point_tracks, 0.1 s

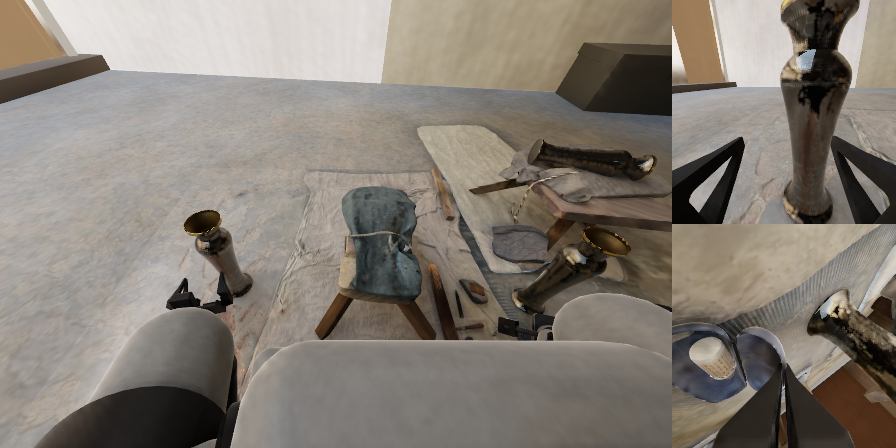R 585 307 659, 52 26 81, 19 -96 19, 3. L -359 150 636, -22 -81 54, 97 -16 16, 90. Base. Camera 731, 1 -70 -71
0: (554.0, 338.9, 0.562)
1: (543.9, 337.3, 0.657)
2: (544.1, 328.9, 0.662)
10: (199.8, 325.5, 0.572)
11: (225.1, 275.3, 0.645)
12: (182.0, 283.3, 0.627)
base: (0.000, 0.000, 0.000)

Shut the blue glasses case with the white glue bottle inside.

0: (550.7, 345.1, 0.562)
1: (543.0, 336.8, 0.658)
2: (544.0, 329.6, 0.659)
10: (199.8, 325.4, 0.572)
11: (225.1, 275.2, 0.645)
12: (182.0, 283.2, 0.628)
